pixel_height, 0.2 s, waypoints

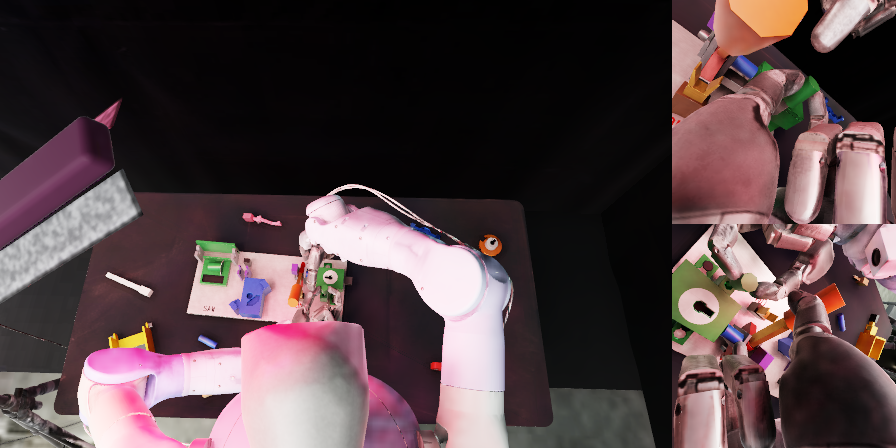R -54 1076 345, 6 80 -60, 6 -60 -80, 66, tips -60 -51 201, -57 -130 203, -28 -74 101, -8 -76 93, 11 -84 84. L -32 1097 318, 9 -16 98, 100 -2 -10, 12, tips -44 85 191, -44 106 191, -28 79 96, -7 80 91, 12 87 82. Camera 1201, 0 91 41, 100 0 0

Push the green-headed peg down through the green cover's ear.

R315276124500500500503t500499500i500500500r500500500 L324290097499500502488t500500500i500500500
